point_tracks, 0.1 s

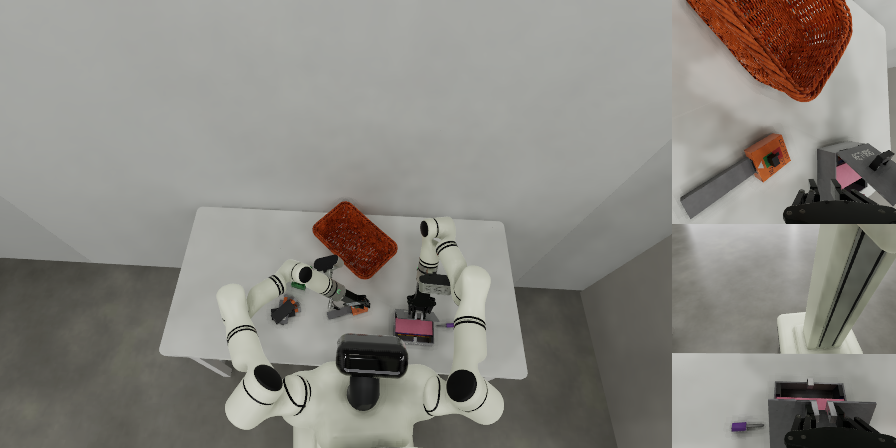R 268 289 1277, -4 87 49, -100 -7 5, 27. L 94 274 1332, 63 43 64, 77 -25 -59, 20. Camera 1405, -1 -48 -87
0: (424.4, 283.9, 1.218)
1: (426.3, 314.1, 1.276)
2: (411.6, 312.9, 1.278)
10: (341.8, 294.1, 1.254)
11: (368.8, 304.5, 1.320)
12: (359.3, 306.0, 1.344)

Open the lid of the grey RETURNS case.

0: (424.4, 284.0, 1.218)
1: (424.6, 314.0, 1.276)
2: (413.2, 313.1, 1.278)
10: (341.9, 294.1, 1.254)
11: (368.9, 304.5, 1.320)
12: (359.3, 306.0, 1.344)
